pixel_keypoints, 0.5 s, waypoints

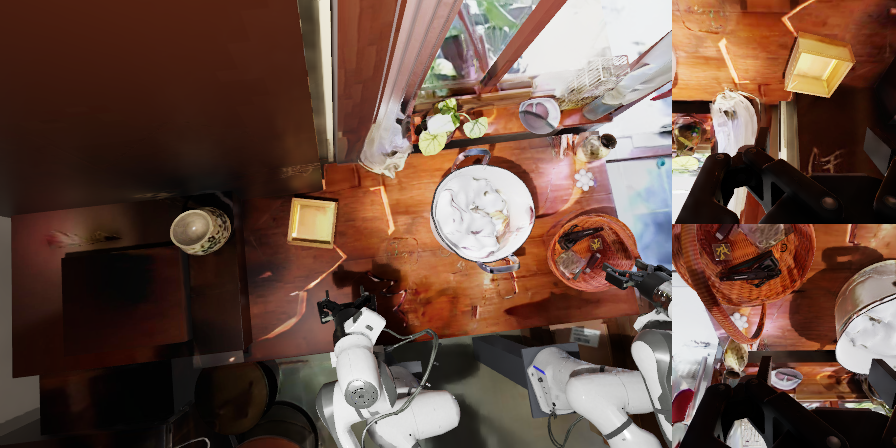R 776 110 1171, -9 -35 93, -99 11 -5, 89. L 23 180 1153, -8 -47 88, -99 13 -2, 88. Camera 1401, 0 -13 -99

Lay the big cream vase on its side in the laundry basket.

L432648512410596489450585491
